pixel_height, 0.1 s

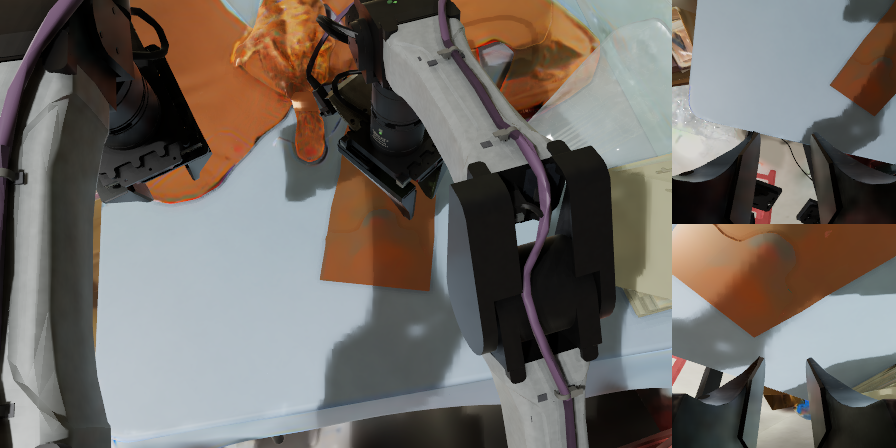R 53 622 404, -4 100 4, 71 -1 70, 34. L -183 447 323, -14 89 42, 90 -6 43, 40. Camera 721, -6 86 51, 100 7 0

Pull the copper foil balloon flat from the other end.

R402208063493490495499 L148188284500505507499
